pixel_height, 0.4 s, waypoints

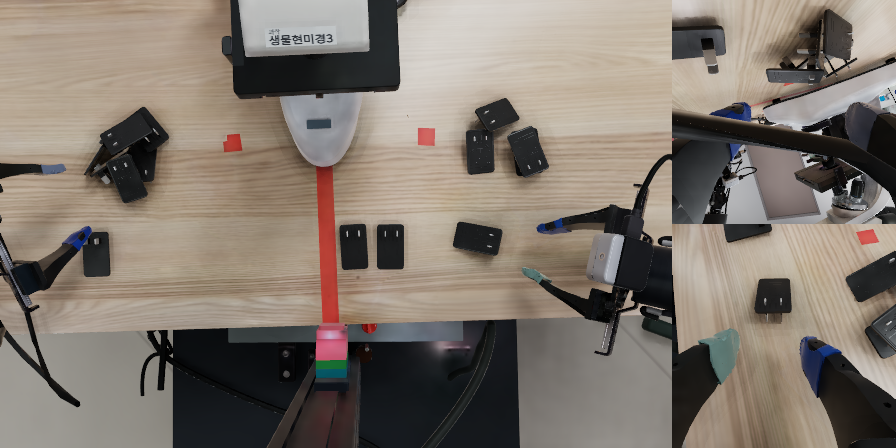R 187 672 8, -81 56 20, 25 0 97, 40. L -297 652 60, 61 66 45, -31 -32 90, 63. Camera 714, -3 100 5, 100 3 0

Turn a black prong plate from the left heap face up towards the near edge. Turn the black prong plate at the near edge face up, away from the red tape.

R491240018501498502501 L111185033499502501501
